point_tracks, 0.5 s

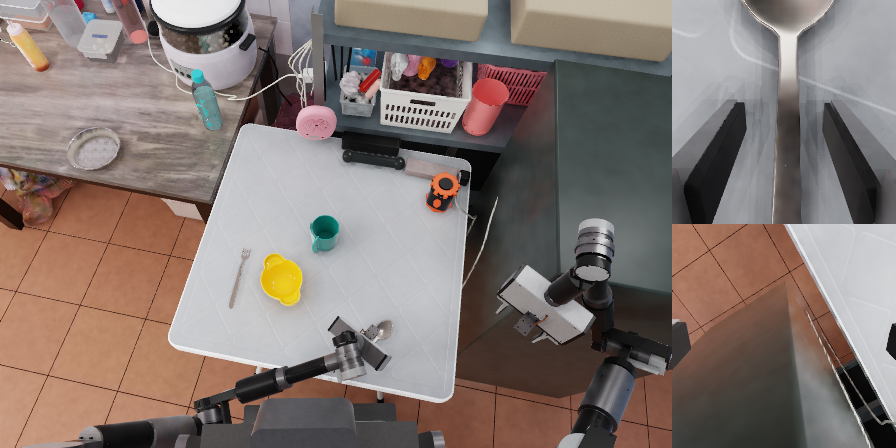R 385 210 1003, -6 48 88, -74 -62 28, 82. L 88 329 1279, 24 29 93, 76 54 -37, 30. Camera 1313, 2 -44 -90
0: (543.7, 305.0, 0.898)
1: (538.9, 340.1, 0.989)
2: (498.2, 307.6, 1.017)
10: (360.1, 343.7, 1.167)
11: (376.1, 352.1, 1.269)
12: (361.5, 340.2, 1.288)

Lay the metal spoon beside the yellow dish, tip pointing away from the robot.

0: (543.6, 305.0, 0.898)
1: (538.9, 340.1, 0.989)
2: (498.2, 307.7, 1.017)
10: (360.4, 343.8, 1.162)
11: (372.1, 348.7, 1.270)
12: (366.3, 343.9, 1.277)
